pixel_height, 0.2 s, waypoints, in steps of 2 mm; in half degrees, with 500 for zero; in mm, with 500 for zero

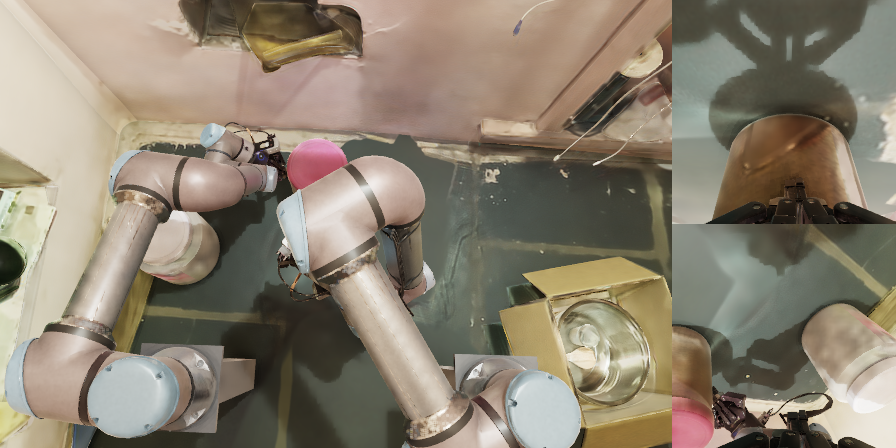R -130 1218 265, -54 72 44, -83 -35 -43, 1. L -165 1510 568, 68 72 -15, 21 0 98, 2. Camera 1629, 0 97 26, 100 0 0

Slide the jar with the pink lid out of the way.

R288246205500500500501 L301178062500500500500
